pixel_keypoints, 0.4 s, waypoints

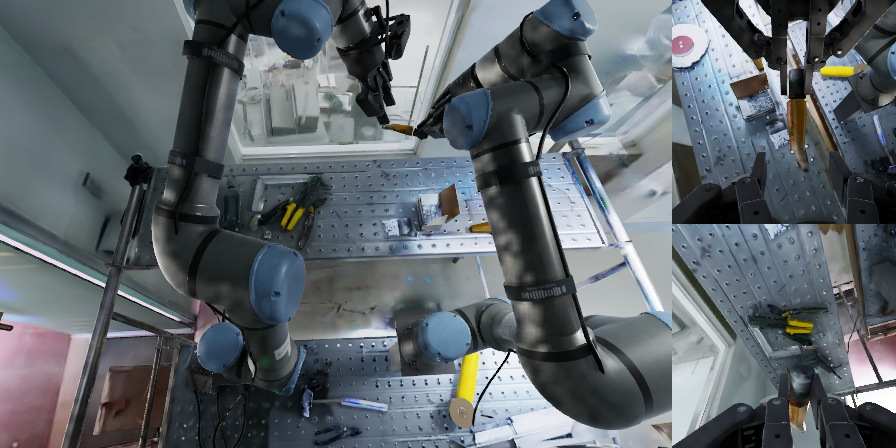R 189 -204 720, -45 28 85, -30 85 -43, 18. L 109 -241 707, 45 53 72, -30 85 -43, 50. Camera 1531, 0 -46 -89

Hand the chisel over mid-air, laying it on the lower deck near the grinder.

R629311500587355495585366505 L507230469527328470537291475
